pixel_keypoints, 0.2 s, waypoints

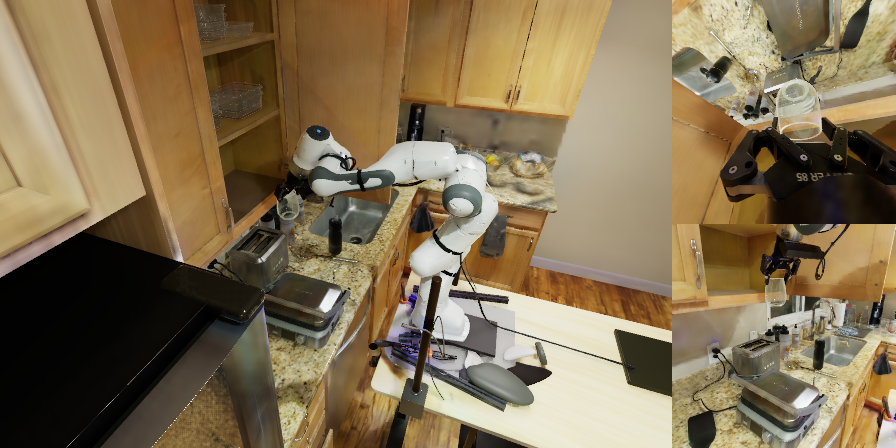R -178 -100 1385, -37 50 78, -70 40 -59, 72. Camera 1226, 0 -84 -55

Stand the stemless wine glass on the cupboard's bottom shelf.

R446405473442434465430441480
